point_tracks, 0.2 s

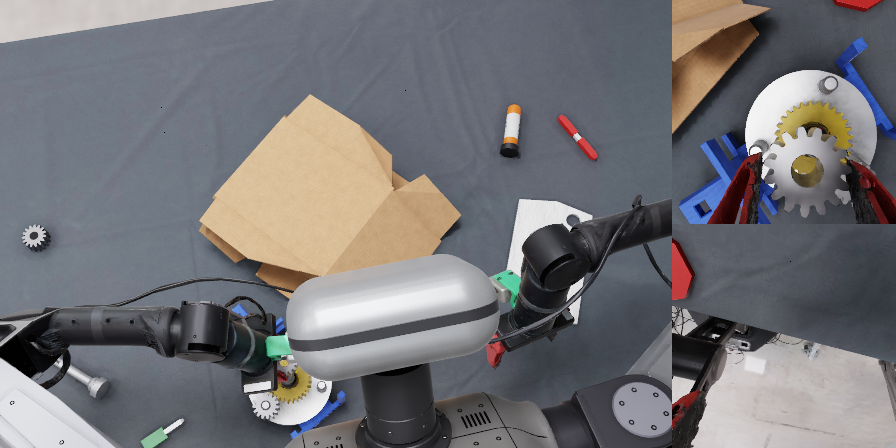R 278 187 1143, 2 62 78, 90 -34 26, 98. L -83 207 1162, 38 31 87, 7 93 -36, 42. Camera 1287, 0 -37 -93
0: (540.1, 306.6, 1.049)
1: (490.6, 366.3, 1.128)
2: (557.9, 335.5, 1.158)
10: (241.3, 348.7, 1.058)
11: (281.4, 382.7, 1.151)
12: (279.6, 341.5, 1.173)

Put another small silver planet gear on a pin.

10: (276.9, 357.2, 1.069)
11: (311.8, 383.7, 1.165)
12: (313.8, 370.5, 1.172)
